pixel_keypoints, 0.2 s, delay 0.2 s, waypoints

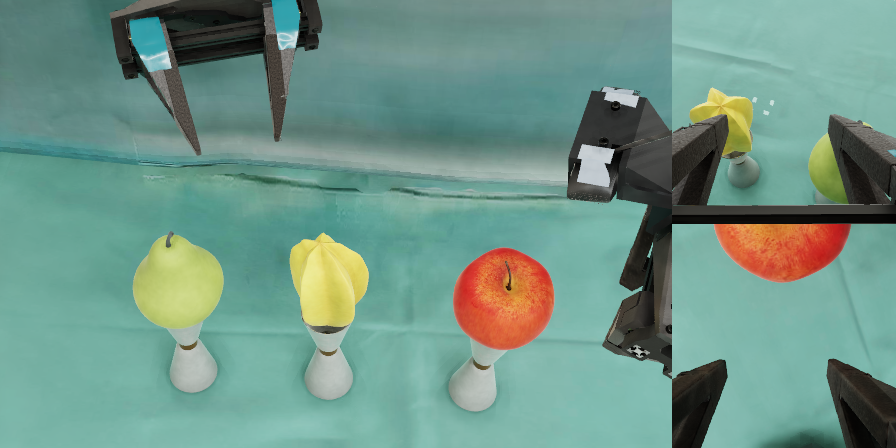R 207 61 609, -30 45 84, 39 -74 54, 54. L -72 -70 616, 21 96 -18, -97 19 -15, 55. Camera 715, 0 -63 -78

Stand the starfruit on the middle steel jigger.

R880515501770690499794562503 L373139495351370496456342497
